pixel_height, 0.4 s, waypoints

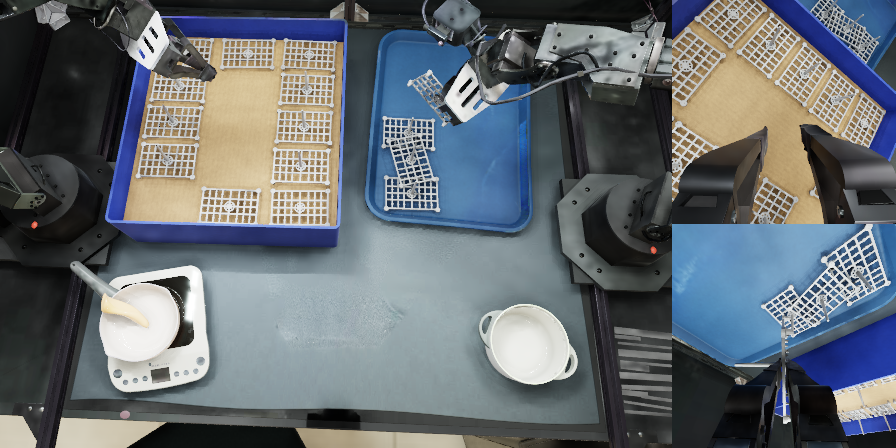R 173 660 433, -34 88 32, -65 2 -76, 2. L -188 599 442, 59 81 5, 51 -32 -80, 23. Camera 813, 0 95 32, 100 0 0

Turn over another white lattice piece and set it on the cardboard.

R402114174546444480498 L235068246493536480501
